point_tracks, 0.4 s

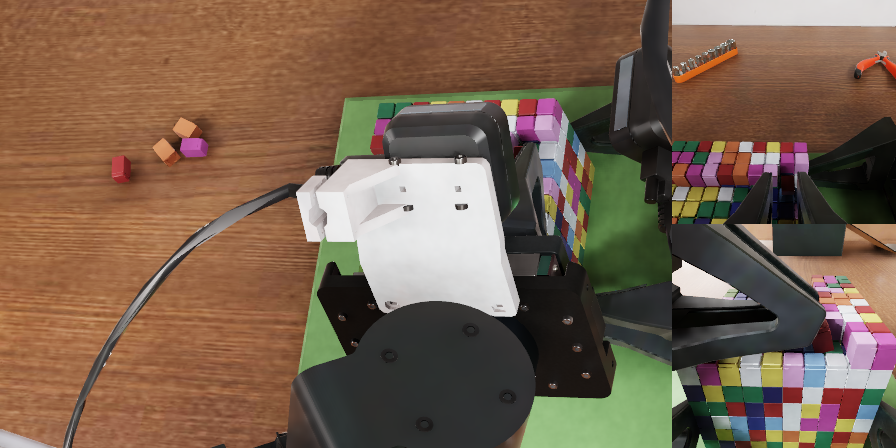R 105 1 757, -86 7 51, 16 -91 38, 81. L 72 -20 723, 26 -75 61, 91 -1 -41, 13. Camera 698, -37 -41 -83
0: (864.7, 206.7, 0.697)
1: (568.7, 336.4, 0.738)
2: (593.2, 122.3, 0.777)
10: (446.5, 412.5, 0.650)
11: (550.7, 172.8, 0.716)
12: (473.1, 174.9, 0.730)

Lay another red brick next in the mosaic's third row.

0: (864.7, 206.8, 0.697)
1: (568.9, 333.9, 0.738)
2: (593.0, 124.6, 0.776)
10: (451.9, 408.4, 0.651)
11: (553.5, 168.4, 0.718)
12: (478.0, 170.9, 0.731)
